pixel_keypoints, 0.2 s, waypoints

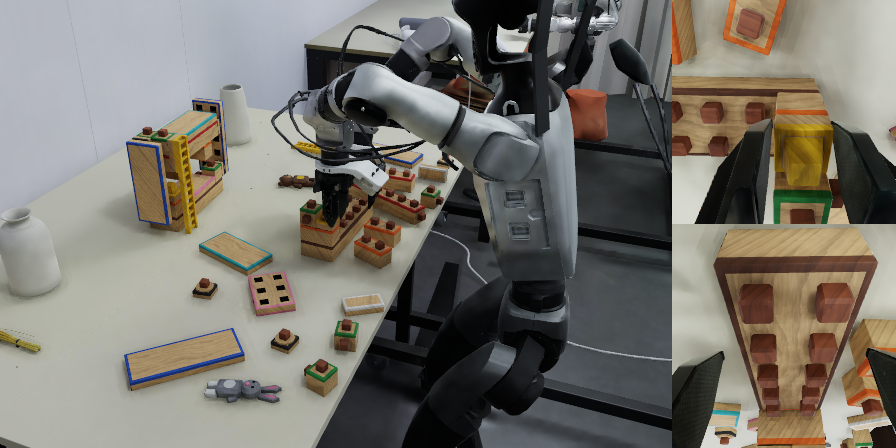R 26 -47 1277, -15 97 18, 90 21 -38, 74. L 1 -10 1145, 1 88 48, -42 44 -79, 30. Camera 638, 0 -87 -49

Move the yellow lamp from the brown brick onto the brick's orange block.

R523372500491457500537472498 L500397500494504497508480505
